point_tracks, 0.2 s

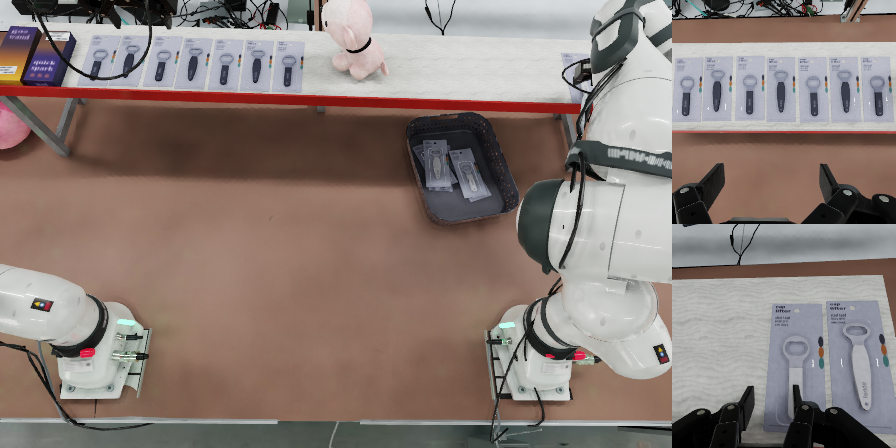R 578 -333 964, -6 -4 100, 100 2 6, 40. L -344 -358 752, -1 16 99, 100 3 1, 88. Camera 1075, 2 -40 -92
0: (625.1, 62.3, 0.844)
1: (573.5, 79.7, 0.962)
2: (598.5, 80.7, 0.966)
10: (110.8, -24.6, 0.633)
11: (175.5, 26.2, 0.752)
12: (115.2, 24.3, 0.751)

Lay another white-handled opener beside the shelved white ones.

0: (615.9, 75.9, 0.814)
1: (565.8, 92.6, 0.934)
2: (592.3, 93.6, 0.935)
10: (110.9, -24.7, 0.633)
11: (175.7, 26.2, 0.752)
12: (115.2, 24.3, 0.751)
